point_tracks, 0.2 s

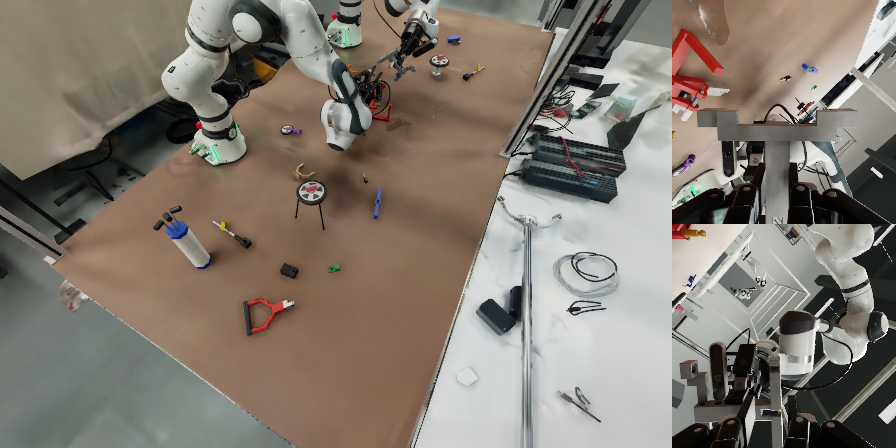R 155 -586 1175, 45 -88 18, -75 -47 -46, 32. L 240 -625 1184, -43 88 -18, 50 7 -86, 21. Camera 852, -2 -57 -82
0: (362.9, 97.2, 1.154)
1: (380.8, 76.9, 1.187)
2: (371.6, 67.4, 1.163)
10: (409.9, 39.2, 1.205)
11: (401.4, 61.1, 1.166)
12: (394.3, 65.1, 1.201)

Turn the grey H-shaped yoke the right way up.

0: (364.0, 94.9, 1.154)
1: (381.0, 73.8, 1.186)
2: (373.6, 66.1, 1.166)
10: (409.9, 38.9, 1.205)
11: (399.7, 61.8, 1.174)
12: (396.1, 63.8, 1.192)
